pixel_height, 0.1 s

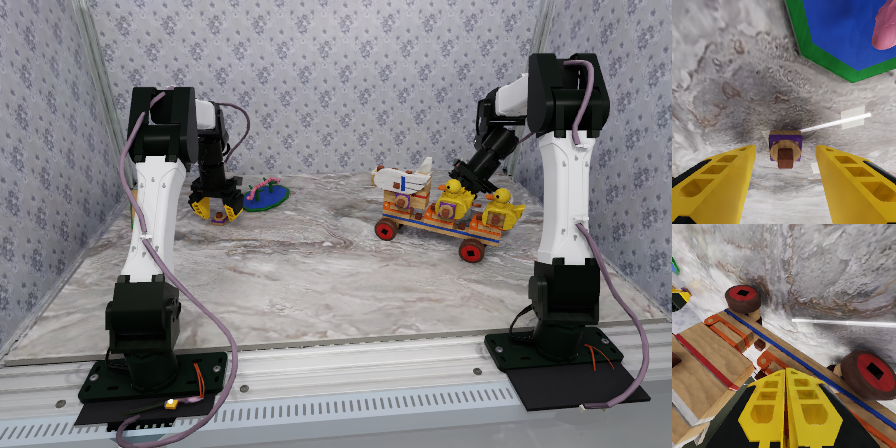R 251 419 811, -60 77 -22, 80 55 -24, 0. L -287 488 891, 0 100 0, 98 0 -21, 60. Camera 510, 0 50 87, 100 0 0

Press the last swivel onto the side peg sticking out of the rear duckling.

R450205091500500500500 L219215021500500500460
